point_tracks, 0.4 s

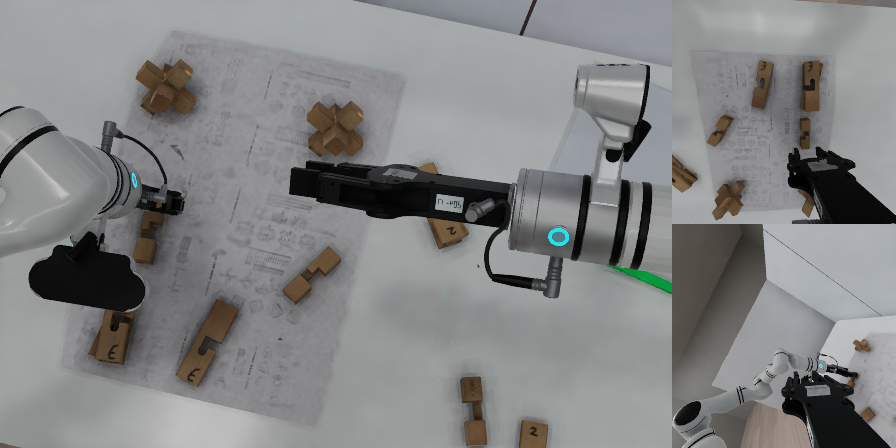R -14 -32 624, -96 -14 22, 25 -20 95, 30. L -200 -25 945, 5 4 100, -98 -16 5, 39. Camera 949, 0 -29 -96
0: (485.7, 202.6, 0.597)
1: (306.8, 184.5, 0.601)
2: (325.6, 174.2, 0.648)
10: (116.8, 191.9, 0.825)
11: (123.0, 196.3, 0.947)
12: (176.6, 205.3, 0.943)

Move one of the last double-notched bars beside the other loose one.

0: (485.7, 202.8, 0.598)
1: (306.6, 184.6, 0.600)
2: (325.8, 174.2, 0.648)
10: (119.0, 197.8, 0.844)
11: (124.7, 200.2, 0.966)
12: (178.1, 209.6, 0.962)
